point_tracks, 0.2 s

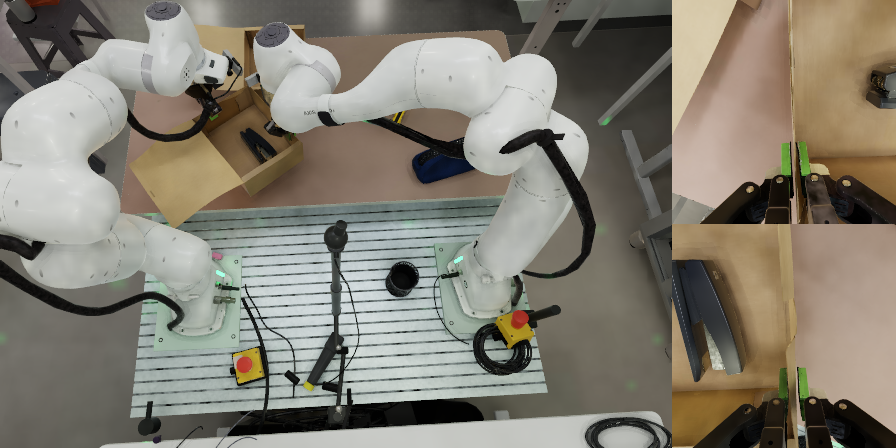R -124 -244 1121, 0 36 93, 77 -60 23, 8. L -341 -302 1141, 0 35 94, 65 71 -27, 4. Camera 1081, 0 -35 -94
0: (284.9, 106.0, 1.008)
1: (286.0, 136.5, 1.117)
2: (294.2, 130.8, 1.124)
10: (198.1, 85.0, 1.029)
11: (214.1, 116.9, 1.138)
12: (209.1, 111.2, 1.145)

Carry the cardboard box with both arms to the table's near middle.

0: (297.8, 107.5, 1.006)
1: (298.6, 137.1, 1.116)
2: (304.6, 133.0, 1.121)
10: (210.7, 86.2, 1.028)
11: (225.2, 117.6, 1.137)
12: (221.0, 112.9, 1.143)
